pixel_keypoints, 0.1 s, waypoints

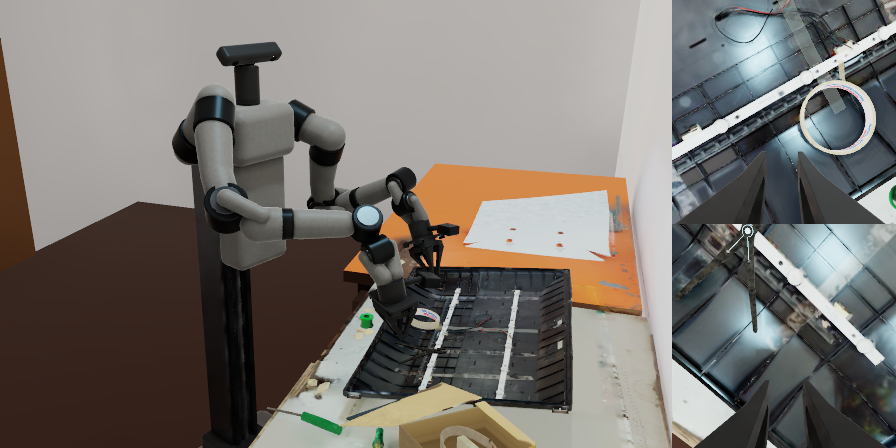R 136 229 1436, 21 88 43, 44 31 -85, 21. L 251 123 1747, 27 96 -12, -73 12 -67, 19. Base. Camera 839, 0 -94 -34

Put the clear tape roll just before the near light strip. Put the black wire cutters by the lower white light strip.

R554589501558653502570668498 L583505500590573498602569501 B500500500
